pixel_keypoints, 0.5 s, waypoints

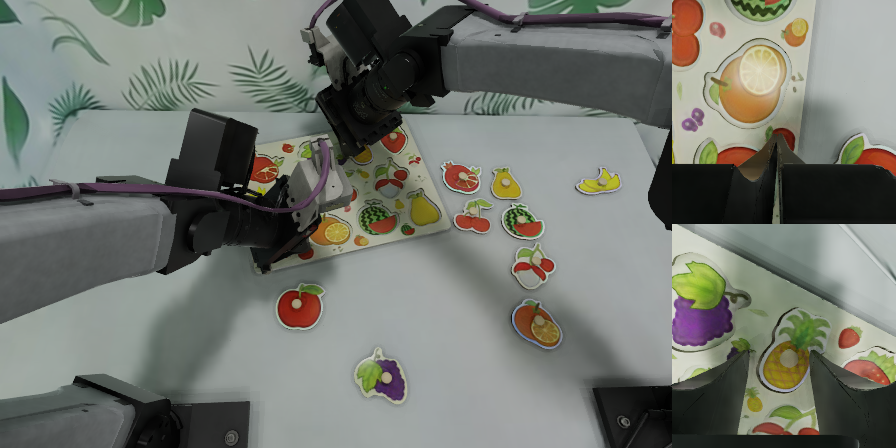R 31 -130 616, -34 6 94, 76 -57 32, 43. L -43 30 533, 66 11 74, 36 82 -44, 0. Camera 512, 2 -46 -89

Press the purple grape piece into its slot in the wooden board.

R608305381536363390566326400 L395524504469544508464527508
